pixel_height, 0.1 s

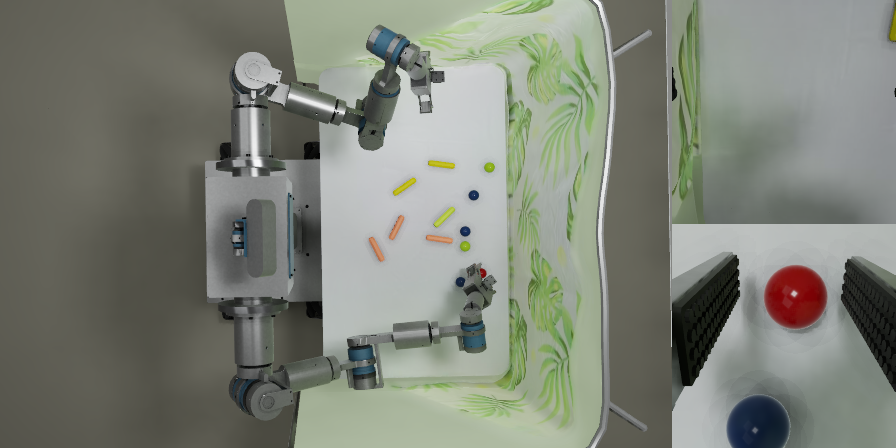R 512 1946 -154, 33 91 25, 60 0 -80, 47. L 289 1658 363, 28 96 2, 4 2 -100, 92. Camera 1991, 2 100 0, 100 -2 0

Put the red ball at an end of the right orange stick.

R483272035499499500501 L429089334500500500500
